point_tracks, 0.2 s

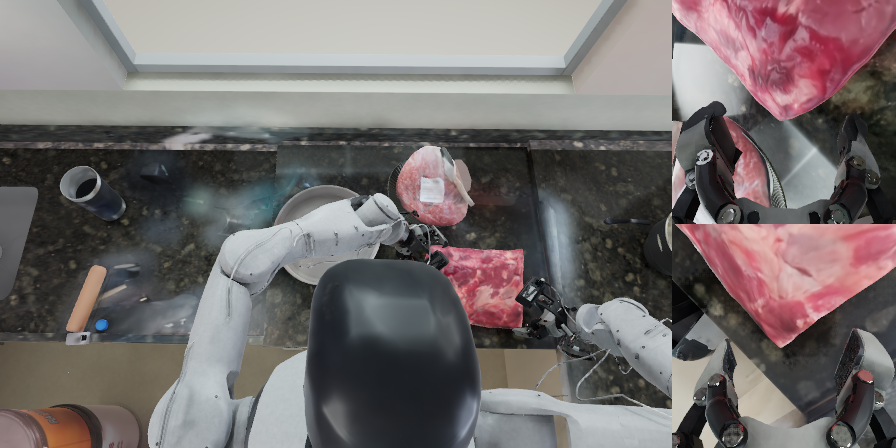R 479 237 1095, -41 11 90, 68 -63 39, 95. L 245 74 1137, 66 36 66, -67 67 31, 93. Camera 1164, -1 -35 -94
0: (566.8, 321.4, 0.987)
1: (512.8, 333.6, 1.073)
2: (535.9, 301.4, 1.117)
10: (403.6, 236.4, 1.058)
11: (413.1, 265.7, 1.154)
12: (444.9, 237.7, 1.120)

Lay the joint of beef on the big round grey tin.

0: (561.9, 321.3, 1.003)
1: (508.9, 333.2, 1.090)
2: (532.1, 301.3, 1.135)
10: (402.7, 239.5, 1.079)
11: (412.2, 268.1, 1.175)
12: (443.3, 240.6, 1.141)
